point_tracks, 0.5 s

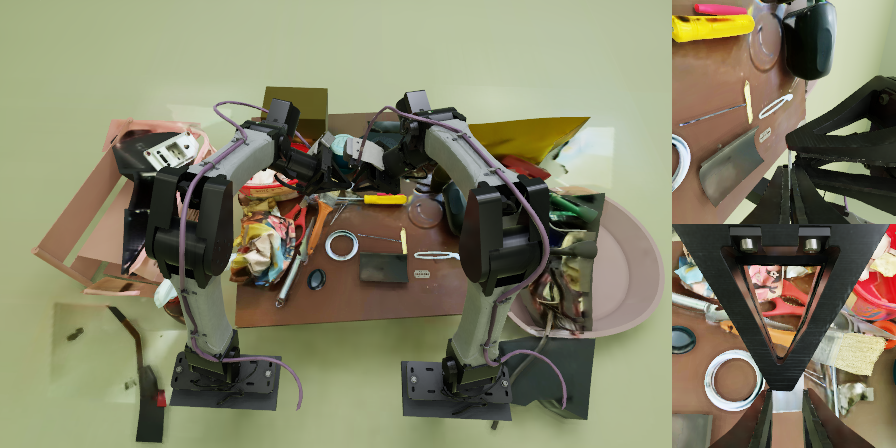R 46 -85 831, -69 34 64, 3 -87 49, 15. L 20 -84 828, 84 29 45, 54 -39 -75, 1. Camera 850, 0 -48 -87
0: (402.3, 159.4, 0.754)
1: (357.6, 191.0, 0.822)
2: (357.7, 177.6, 0.840)
10: (295.3, 164.1, 0.774)
11: (348.0, 182.2, 0.821)
12: (342.6, 186.7, 0.836)

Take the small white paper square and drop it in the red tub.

0: (406.3, 160.7, 0.755)
1: (361.3, 194.9, 0.820)
2: (361.3, 175.8, 0.844)
10: (291.4, 162.6, 0.771)
11: (344.5, 180.8, 0.817)
12: (339.4, 185.2, 0.832)
